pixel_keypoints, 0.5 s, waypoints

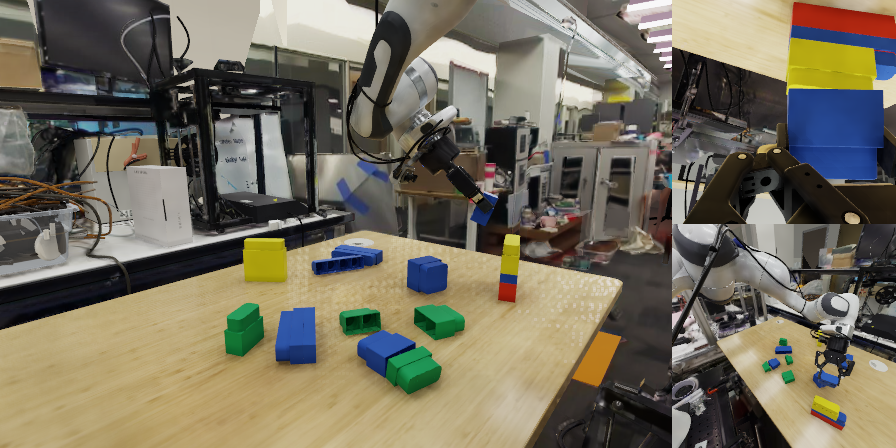R 302 -37 765, 64 76 -14, 35 -12 93, 63. Camera 316, -1 -98 -21

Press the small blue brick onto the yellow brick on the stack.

R620431527671476534672473483
